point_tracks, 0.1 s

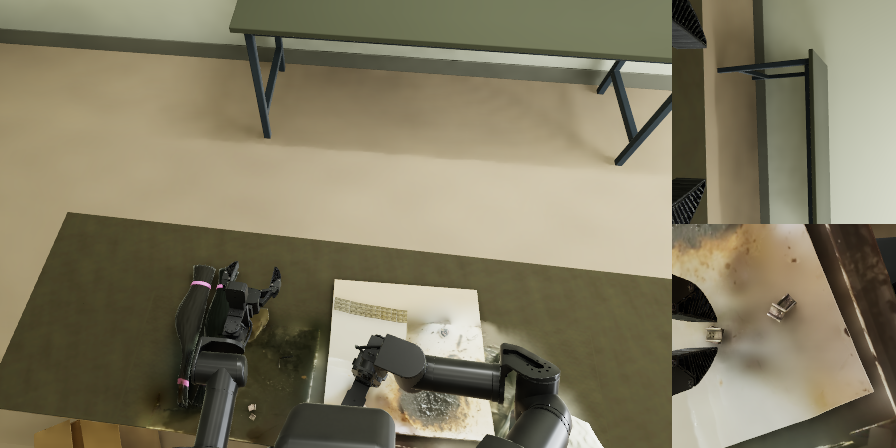R 85 424 1279, 0 49 87, -90 -39 22, 23. L -226 114 1345, 14 -70 70, 99 14 -6, 105. Camera 1374, 1 -50 -87
0: (370.0, 368.9, 1.175)
1: (374.2, 382.1, 1.275)
2: (360.0, 375.0, 1.284)
10: (246.4, 297.2, 1.261)
11: (279.0, 266.5, 1.341)
12: (236.5, 260.4, 1.348)

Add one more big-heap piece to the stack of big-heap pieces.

0: (369.7, 369.4, 1.164)
1: (374.5, 381.6, 1.265)
2: (359.1, 376.6, 1.271)
